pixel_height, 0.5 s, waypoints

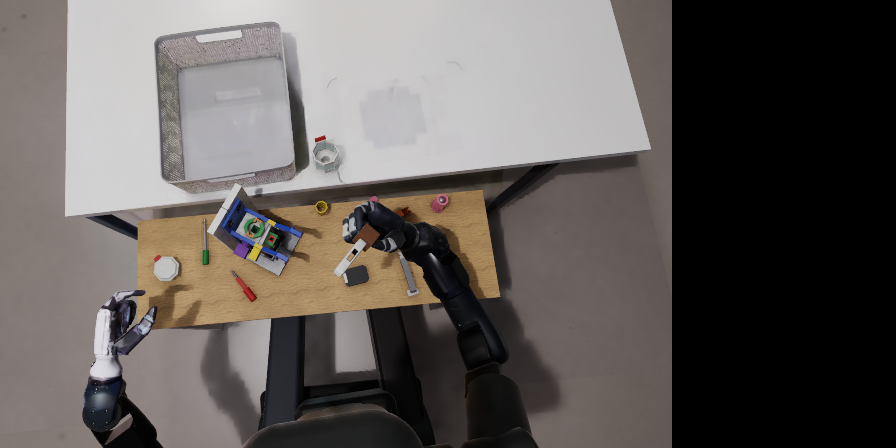R 46 759 154, -4 -94 -33, -66 -22 72, 28, tips -55 89 160, -59 137 172, -48 91 112, -66 101 104, -85 106 97. L -346 879 59, 83 -8 55, -54 -35 77, 26, tips -5 95 162, -6 148 169, 13 109 112, 26 107 111, 47 108 113. Camera 1061, -1 97 22, 100 1 0

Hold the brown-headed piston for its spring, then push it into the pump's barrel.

R384225297488503510472t500500500m500500500 L147302182500500500505t500501500i500499500
